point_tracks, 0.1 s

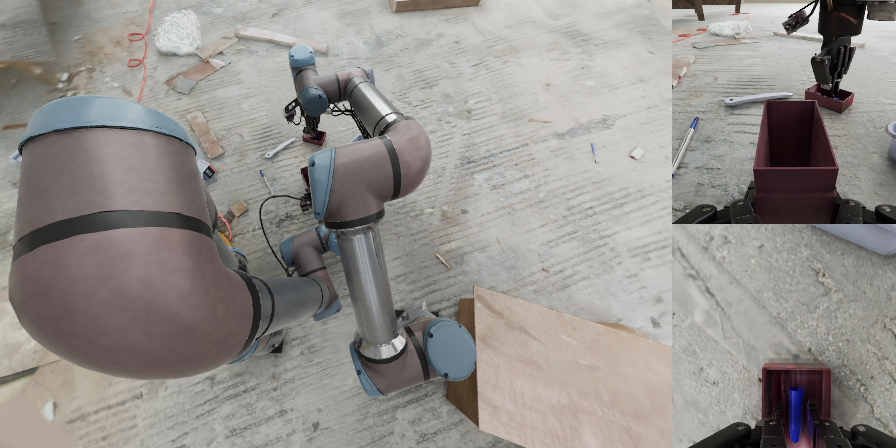R -91 -374 914, 2 35 94, -31 89 -32, 20. L -75 -124 786, -30 -54 78, 93 -36 11, 54. Camera 754, -2 -34 -94
0: (310.6, 111.0, 0.801)
1: (316.0, 131.3, 0.920)
2: (312.7, 138.5, 0.907)
10: (323.9, 205.6, 0.692)
11: (324.8, 186.3, 0.790)
12: (305.7, 193.2, 0.781)

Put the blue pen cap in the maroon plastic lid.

0: (308.6, 98.4, 0.751)
1: (314.6, 121.3, 0.870)
2: (311.0, 128.9, 0.857)
10: (324.0, 205.6, 0.692)
11: (319.7, 188.1, 0.787)
12: (310.9, 191.3, 0.784)
